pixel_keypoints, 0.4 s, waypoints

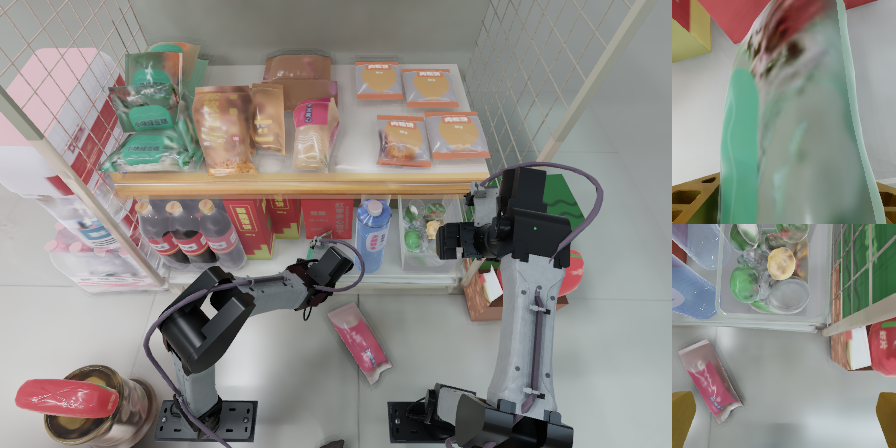R 261 37 724, 0 9 100, 100 -2 1, 93. L -56 121 994, -7 -13 99, 96 26 10, 51. Camera 1048, -1 -55 -83

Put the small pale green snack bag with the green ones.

R662524500605529500665527500 L481585476493569478469560480
